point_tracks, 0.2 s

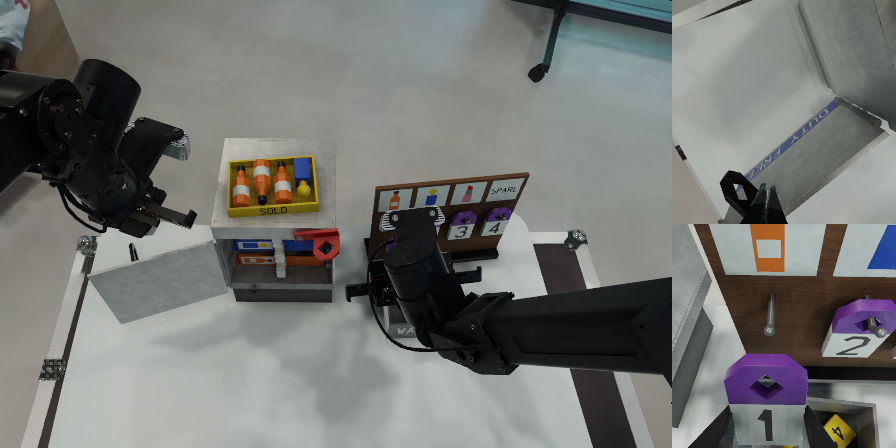R 89 54 774, -11 -29 95, 99 -10 9, 33. L -229 4 680, 7 38 92, 93 30 -20, 0. Camera 780, 1 -58 -82
0: (423.4, 299.3, 0.660)
1: (381.7, 265.0, 0.771)
2: (419.6, 260.7, 0.776)
10: (102.6, 182.7, 0.569)
11: (154.8, 229.8, 0.678)
12: (140.5, 224.8, 0.682)

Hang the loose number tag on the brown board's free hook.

0: (423.4, 298.0, 0.658)
1: (393.6, 261.6, 0.771)
2: (407.9, 260.0, 0.773)
10: (102.7, 182.7, 0.569)
11: (154.8, 229.8, 0.678)
12: (140.6, 224.8, 0.682)
